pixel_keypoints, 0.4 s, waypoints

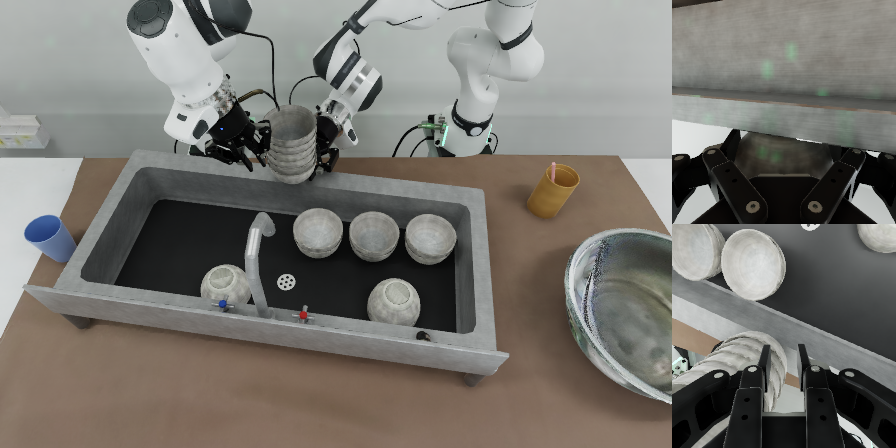R -164 -125 864, 26 47 85, -94 30 12, 26. L -102 -125 1022, -47 77 -43, 88 40 -25, 86. Camera 895, 2 -58 -81

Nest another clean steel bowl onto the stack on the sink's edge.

R430459605463495591442505594 L482372500476434501441412499
